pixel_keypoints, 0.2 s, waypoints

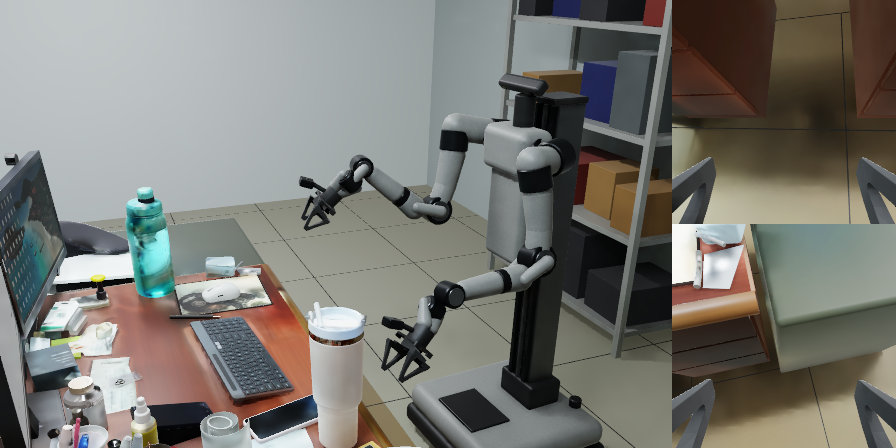R -91 -7 2097, -70 69 16, -13 -34 93, 89. L 145 369 1705, -61 77 -16, -40 -12 91, 89. Base. Camera 828, 0 -94 -34

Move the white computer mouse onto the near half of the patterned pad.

R498456500 B510500508
